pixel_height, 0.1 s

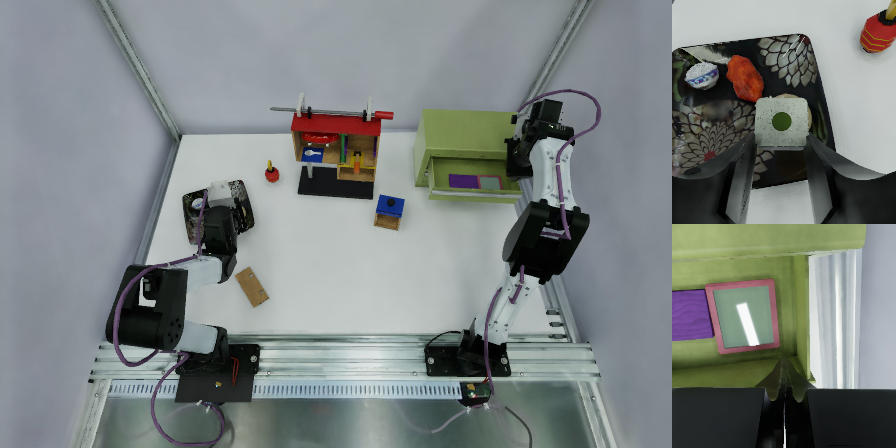R 465 780 614, 17 87 46, 98 -12 -13, 0. L -309 857 552, -21 33 92, 98 2 21, 39. Camera 951, -1 86 51, 100 1 0

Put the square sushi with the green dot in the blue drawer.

R513176170500500500501 L238219086501497498493
